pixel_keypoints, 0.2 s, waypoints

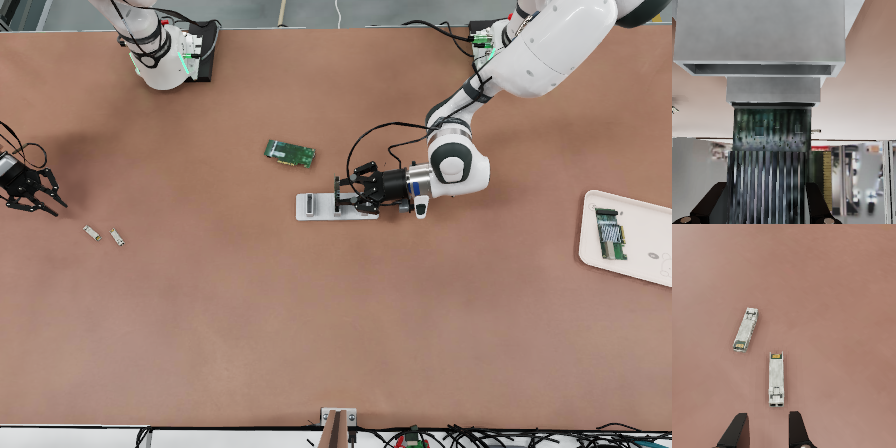R -733 -42 1059, 58 64 51, -61 75 -25, 27. L 16 -81 1031, -95 11 30, 1 95 -32, 49. Camera 1042, -2 -33 -94

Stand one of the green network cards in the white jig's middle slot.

R191443510242476511226500509 L552443500506461506506445494
